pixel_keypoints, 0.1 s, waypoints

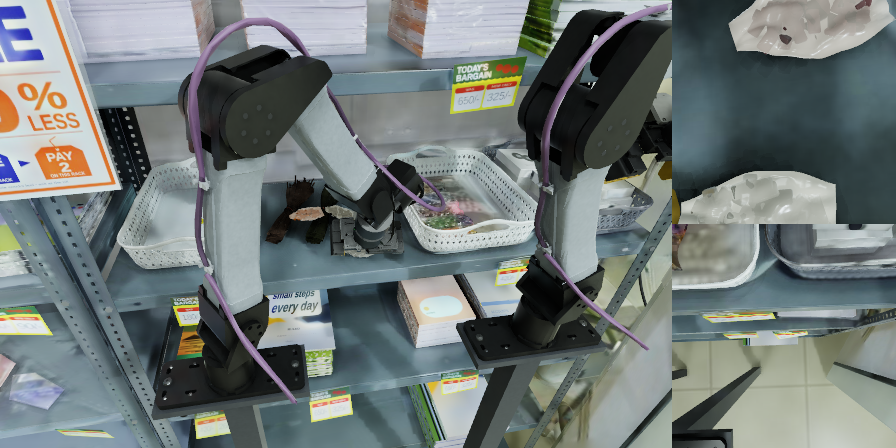R 462 -77 606, -7 44 90, 99 -7 11, 93. L 57 42 797, -2 29 96, 100 -4 3, 83. Camera 521, 0 -81 -59

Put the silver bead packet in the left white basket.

R863347500 L530511506546535505500538503
